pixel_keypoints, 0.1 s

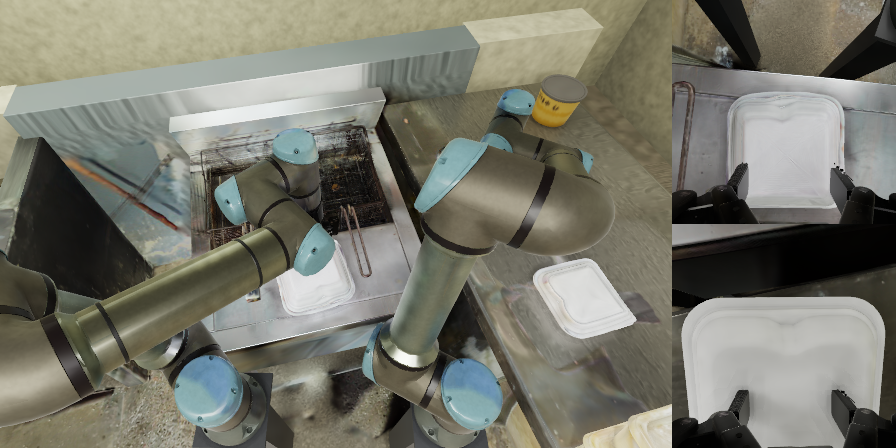R 416 -101 1128, 1 56 83, -7 -83 56, 68. L -61 55 909, 3 62 78, -96 25 -15, 69. Camera 982, -1 -57 -82

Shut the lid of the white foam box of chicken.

R653408504644471501635432505 L470487500
